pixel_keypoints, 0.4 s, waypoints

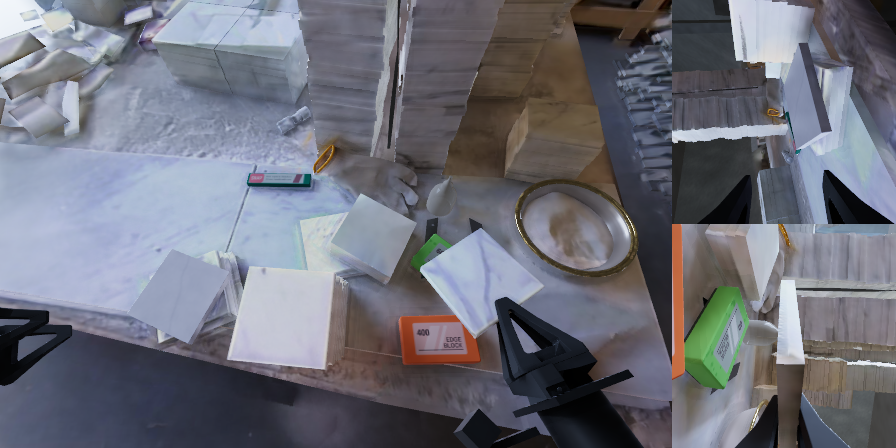R 184 94 337, -29 -74 60, -13 -60 -79, 11. L -332 119 360, 91 -25 33, -15 55 82, 44. Camera 448, -7 -48 -88

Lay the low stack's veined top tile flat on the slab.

R775887445697688450704679475 L105716501227664508191639498
